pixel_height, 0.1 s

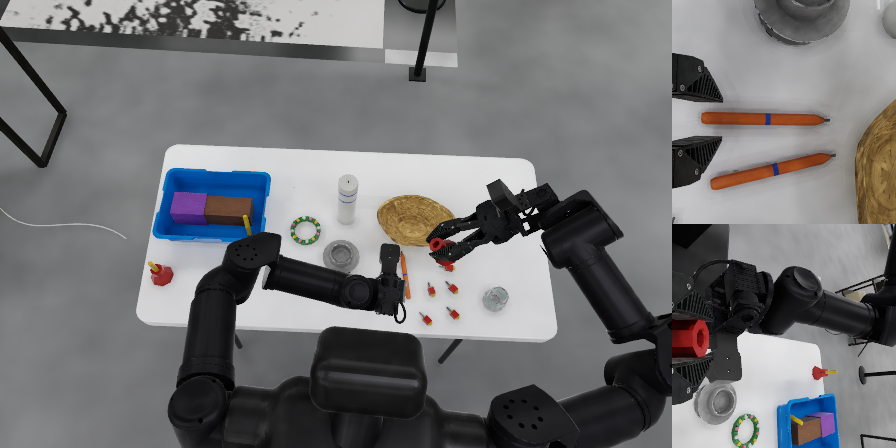R 237 962 413, -78 61 -15, -8 15 99, 33. L 155 1253 399, 3 96 26, 99 0 -12, 33. Camera 1298, 1 90 44, 100 -1 0

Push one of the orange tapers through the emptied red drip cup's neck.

R435247336500500500485 L385293033500500500502
